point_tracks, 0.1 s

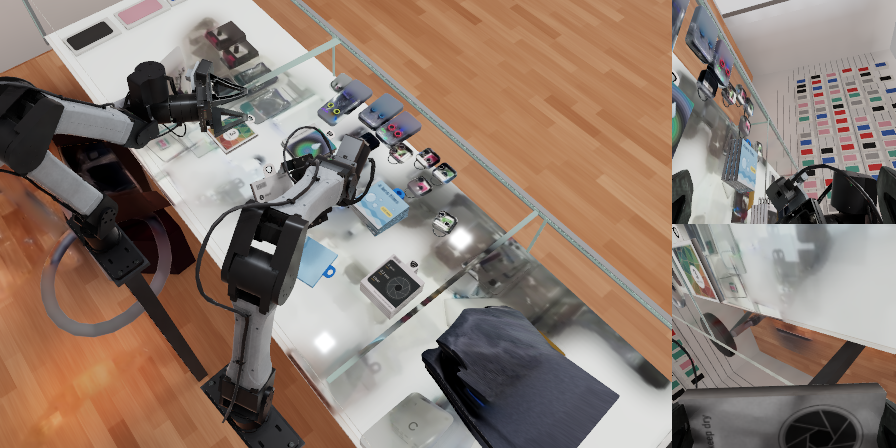R -94 -66 1200, -56 -3 83, 26 94 21, 94. L -198 -249 1208, 98 -10 19, 15 -35 -93, 97. Camera 1099, 0 -51 -86
0: (322.0, 191.6, 1.101)
1: (283.1, 165.9, 1.188)
2: (298.3, 218.4, 1.212)
10: (182.0, 108.5, 1.185)
11: (240.8, 89.2, 1.153)
12: (241.2, 119.5, 1.262)

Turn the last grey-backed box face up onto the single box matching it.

0: (331.4, 198.3, 1.089)
1: (295.0, 163.0, 1.167)
2: (286.8, 212.9, 1.178)
10: (190.3, 122.2, 1.165)
11: (249.4, 110.3, 1.121)
12: (251.3, 138.3, 1.233)
